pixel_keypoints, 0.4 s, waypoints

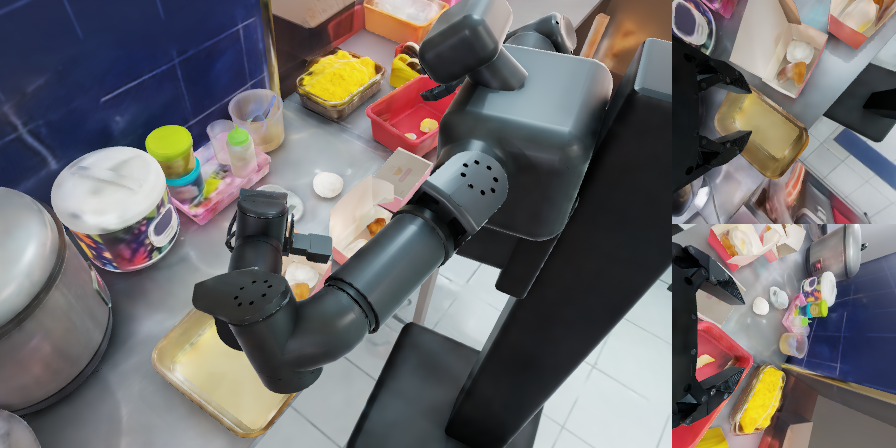R 224 -380 1402, -82 28 51, 9 -81 58, 103. L -166 159 1061, -18 67 72, 1 73 -68, 67. Camera 1132, 0 -63 -78

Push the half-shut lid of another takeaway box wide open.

R605345532566391537568344531 L425560500
